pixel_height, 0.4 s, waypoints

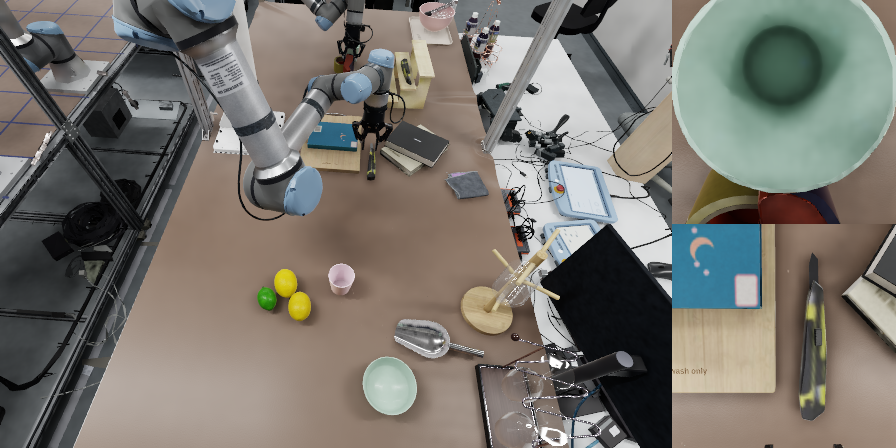R 147 853 935, -1 99 -11, 100 0 -7, 43. L 94 946 1635, -9 94 -33, 97 1 -24, 41. Camera 997, 3 82 57, 100 -3 0

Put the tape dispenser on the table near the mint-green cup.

R370147144500500500499 L349063050500500500466
